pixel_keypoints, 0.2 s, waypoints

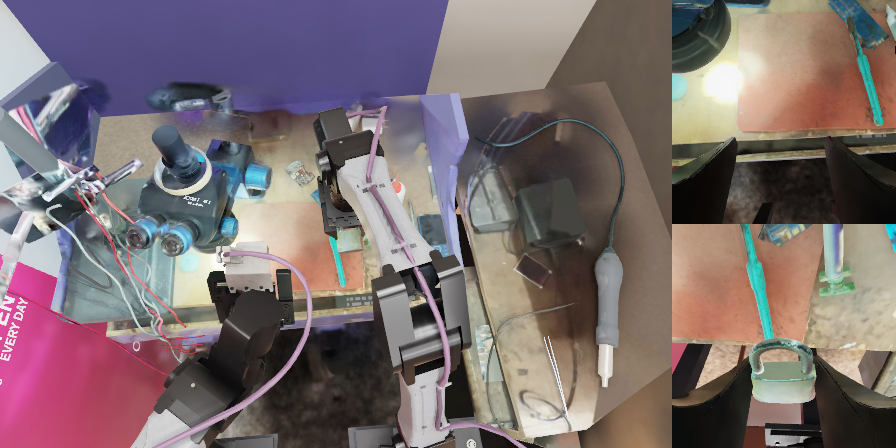R 22 13 849, -1 29 96, 99 -12 4, 42. L -124 99 751, -3 -60 80, 100 -3 2, 66. Camera 884, -1 -41 -91

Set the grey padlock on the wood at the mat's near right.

R535489501523524500534521499 L397679454443589462379591466
